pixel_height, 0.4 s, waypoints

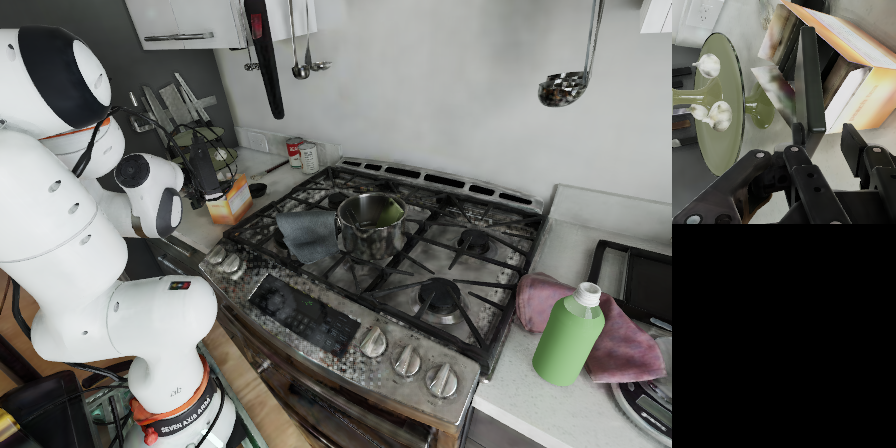R -449 422 878, -7 55 83, 23 82 -52, 32. Camera 583, -6 56 83, 99 10 0

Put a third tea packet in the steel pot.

R204187156503500500477
